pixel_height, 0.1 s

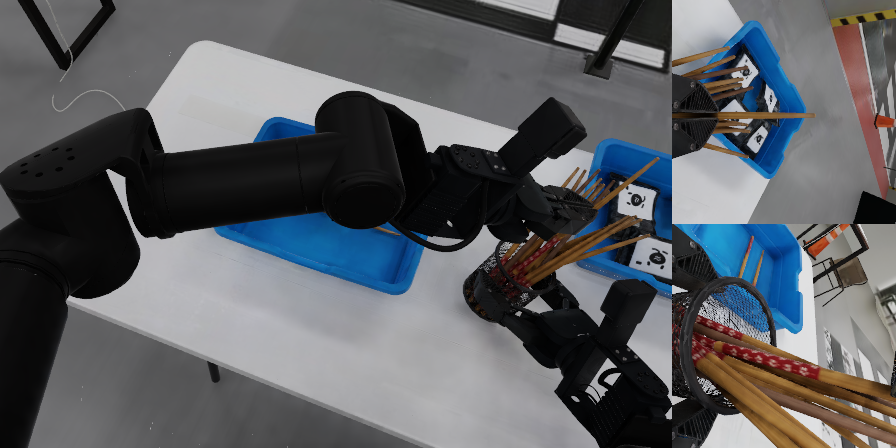R 240 741 309, -35 41 84, 91 36 20, 86. L 306 605 331, 84 51 17, 27 -13 -95, 7. Camera 835, 0 89 46, 100 0 0

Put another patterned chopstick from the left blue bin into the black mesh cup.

R503272094500500500459 L560235194499500501493
